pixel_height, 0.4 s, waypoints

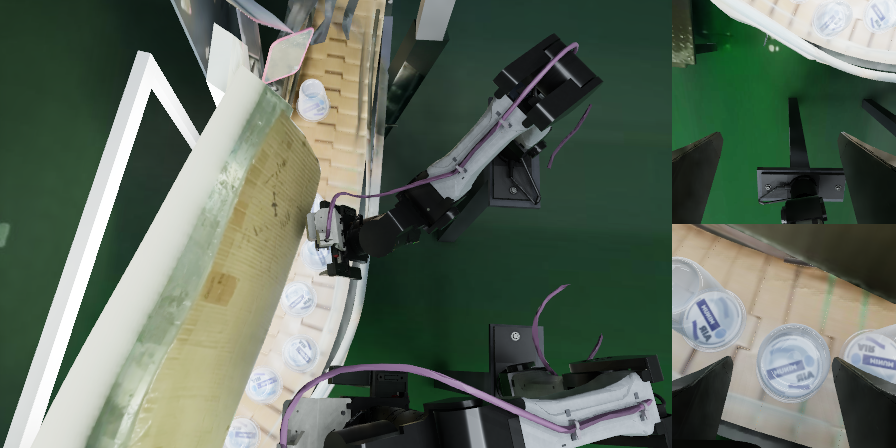R -26 1041 197, -86 50 -11, -12 1 99, 76. L 35 792 -72, -49 87 2, 5 0 100, 87. Camera 1098, 0 97 23, 100 0 0

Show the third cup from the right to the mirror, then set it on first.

R318251047502500499501 L364423306
